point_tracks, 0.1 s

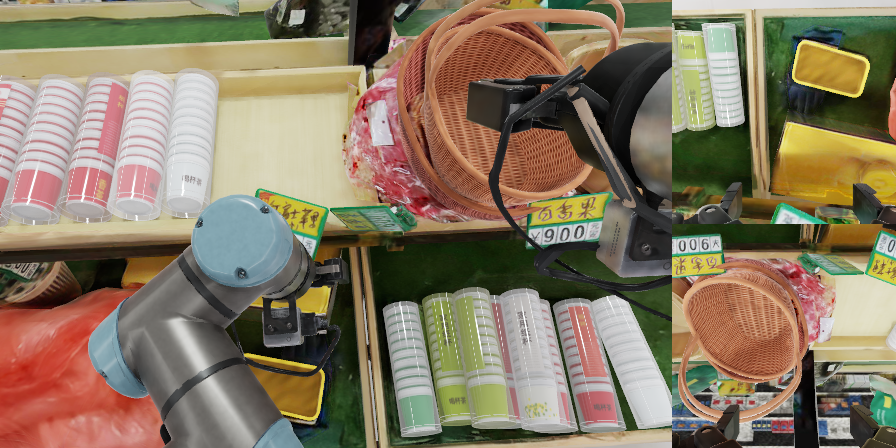R 168 -112 376, -5 -37 93, -100 5 -3, 87. L -55 87 664, 7 24 97, -99 10 5, 88. Camera 1046, 0 -59 -81
0: (631.3, 110.1, 0.265)
1: (599.6, 87.7, 0.378)
2: (473.6, 92.7, 0.374)
10: (284.0, 271.4, 0.548)
11: (263.1, 286.2, 0.666)
12: (335.1, 279.5, 0.661)

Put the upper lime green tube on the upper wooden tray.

0: (631.1, 110.2, 0.265)
1: (599.5, 87.8, 0.378)
2: (473.4, 92.7, 0.375)
10: (285.4, 278.4, 0.549)
11: (265.0, 292.7, 0.668)
12: (336.8, 285.7, 0.662)
